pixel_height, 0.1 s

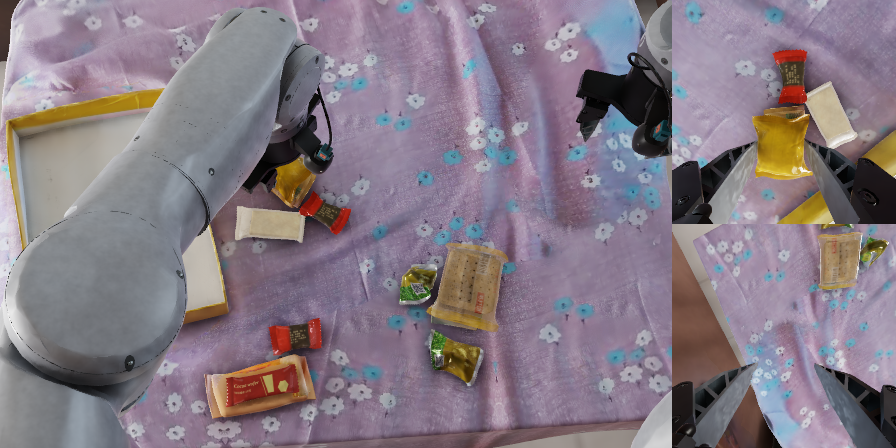R 315 668 370, 0 100 0, -95 0 32, 66. L -71 782 401, 1 100 10, -56 9 -82, 50. Camera 825, 0 93 38, 100 0 0

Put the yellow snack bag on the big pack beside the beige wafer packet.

R619143158500500500499 L281166044500500500498
